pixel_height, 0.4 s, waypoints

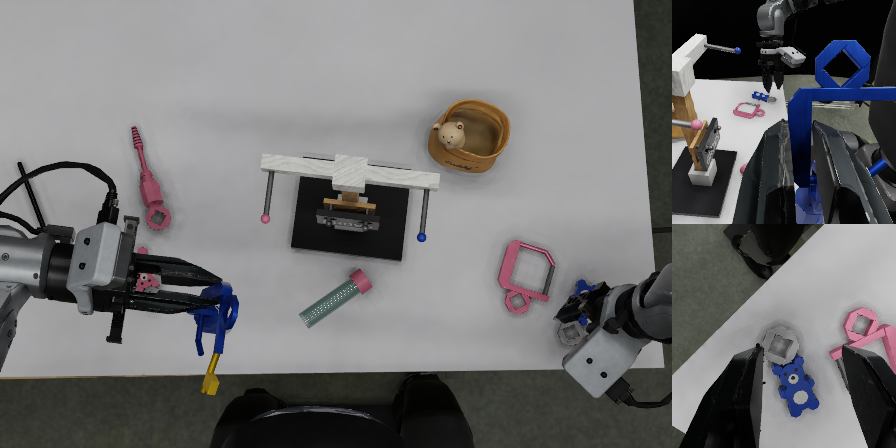R 264 973 62, -32 94 -10, -73 -18 66, 43. L -110 758 83, 98 15 -11, -9 -13 -99, 13. Camera 1028, 0 98 18, 100 0 0

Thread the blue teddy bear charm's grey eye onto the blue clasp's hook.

R584325050501473475501 L209291269500500500487
